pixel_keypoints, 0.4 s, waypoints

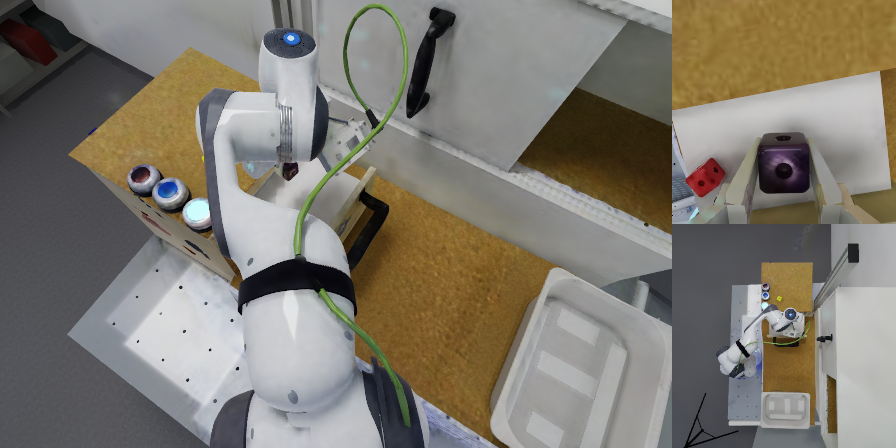R -111 -126 801, -14 35 92, 67 -65 35, 35. Camera 926, 1 -44 -90

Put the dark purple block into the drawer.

R458403576454444576460436559
